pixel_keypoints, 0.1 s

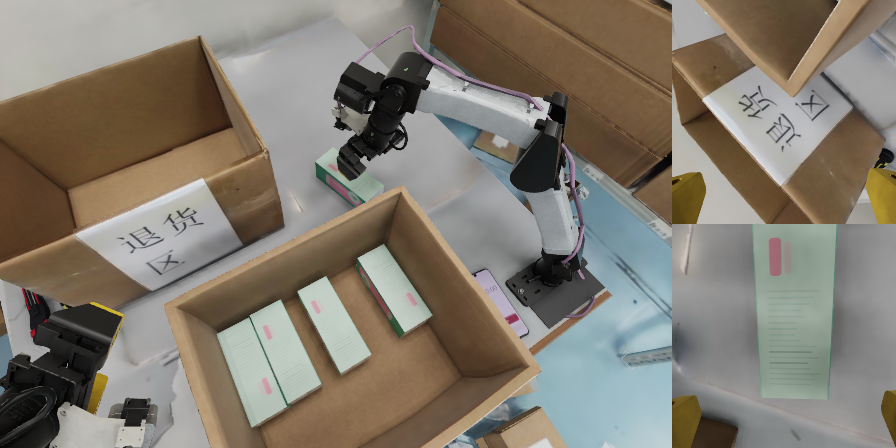R 64 -142 781, -19 37 91, 68 -62 40, 93. L -256 142 386, 8 -25 96, -38 89 26, 82. Camera 777, 0 -47 -88

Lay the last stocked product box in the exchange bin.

R535380575510451566542406561 L159833499260743498278639501
